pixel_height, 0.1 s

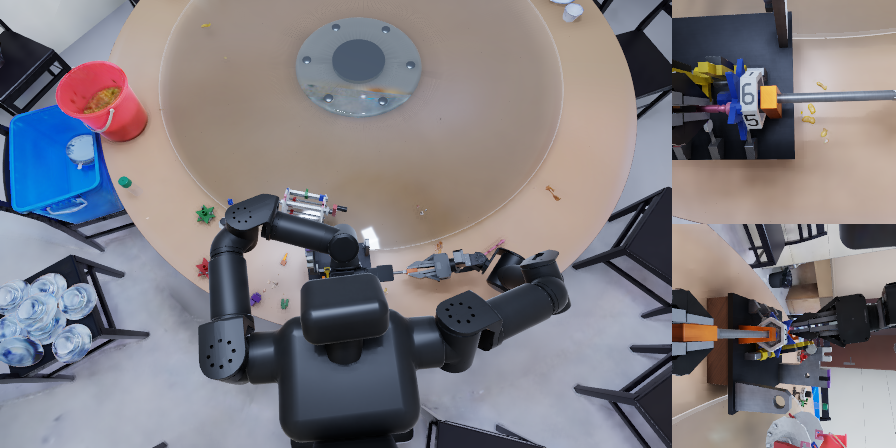R 237 1146 232, -96 25 -10, -10 0 100, 14. L 20 1115 198, 1 99 12, 9 12 -99, 6. Camera 1258, -2 94 33, 100 2 0

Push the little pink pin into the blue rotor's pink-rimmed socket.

R412271112500500500486 L350280144500500499494
